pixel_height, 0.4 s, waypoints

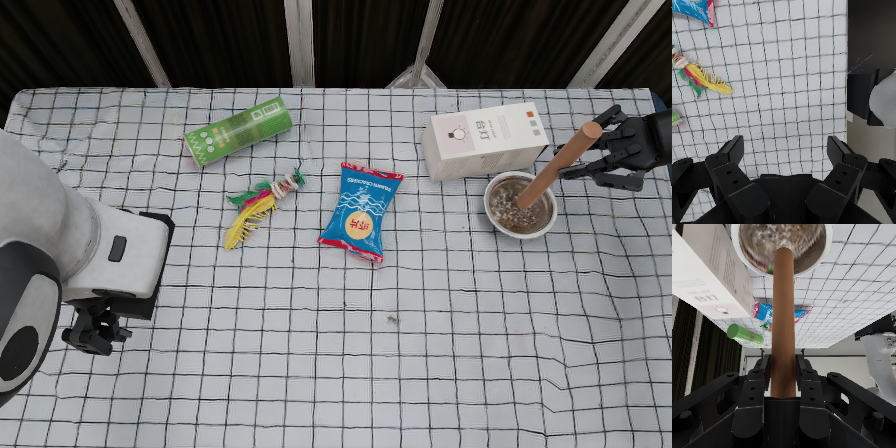R 359 628 337, -87 49 -4, 4 -1 -100, 25. L -228 547 117, -1 100 -1, -12 -1 -99, 85. Camera 846, 1 94 35, 100 -1 0

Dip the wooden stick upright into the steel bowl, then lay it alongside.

R560170186500500500475
